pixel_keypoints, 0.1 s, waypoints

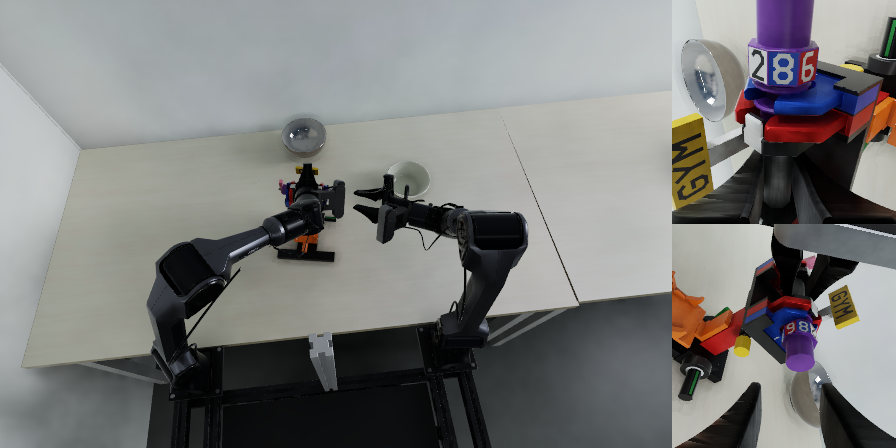R 60 -60 969, -87 -25 42, 3 -89 -45, 33. L -75 -84 987, -9 -29 95, -5 96 29, 16. Camera 998, -1 -47 -88

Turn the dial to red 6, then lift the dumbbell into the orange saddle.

R568482499523481501524449497 L472471508471460504471448509
